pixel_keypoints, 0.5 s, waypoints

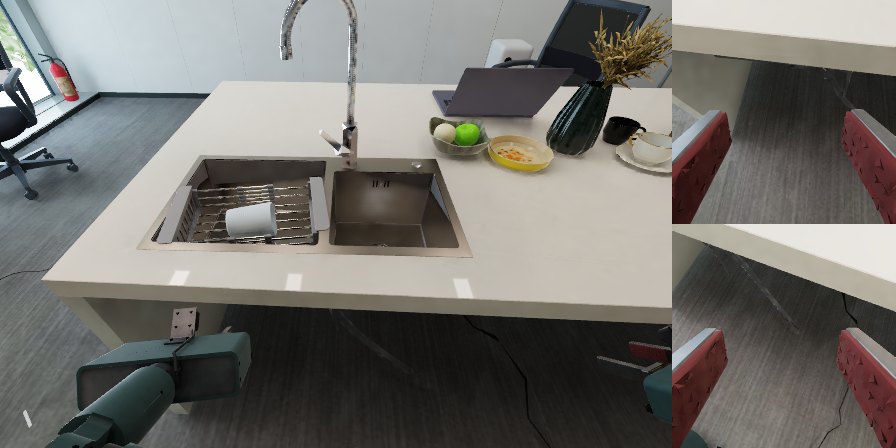R 375 173 413, -22 16 96, 94 -24 25, 48. L -187 163 459, -8 4 100, 99 -7 8, 50. Base. Camera 528, 0 -74 -67

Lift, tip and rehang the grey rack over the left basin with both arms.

R894747500770712502806687499 L335721500394666499348672500 B521512500
